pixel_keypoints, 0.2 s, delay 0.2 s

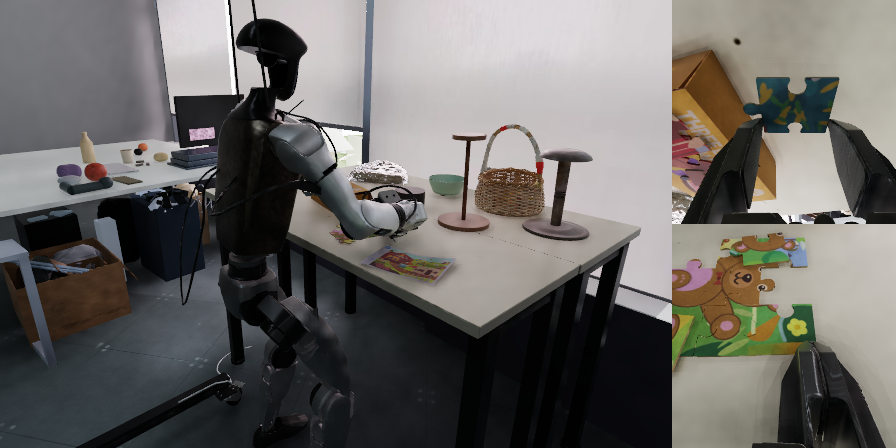R 125 22 1115, -32 25 92, 91 -18 36, 0. L -76 -105 1259, -2 83 56, -98 9 -17, 43. Camera 400, 0 -94 -33

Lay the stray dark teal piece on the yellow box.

R567495500543513500549511500 L491374520483430522501428514
